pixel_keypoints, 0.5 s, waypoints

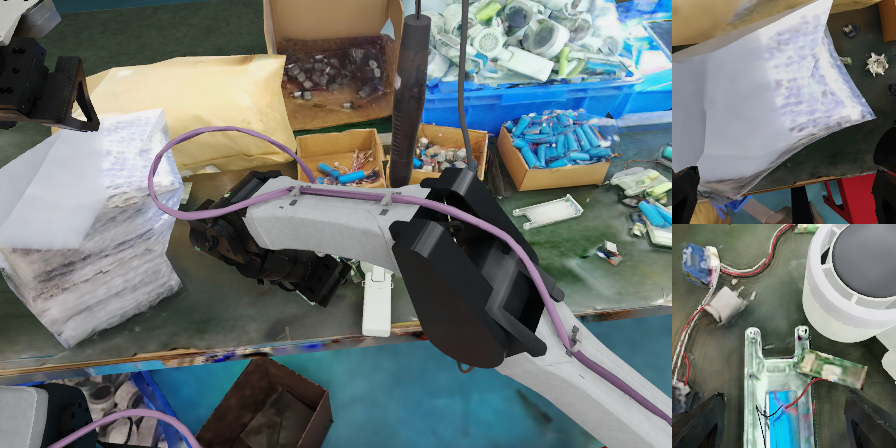R -11 65 665, 43 17 89, 71 53 -45, 63. L -303 -109 456, 8 26 96, 99 6 -10, 90. Camera 569, -4 -66 -75

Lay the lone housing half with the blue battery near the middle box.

R452562528473550522509593529
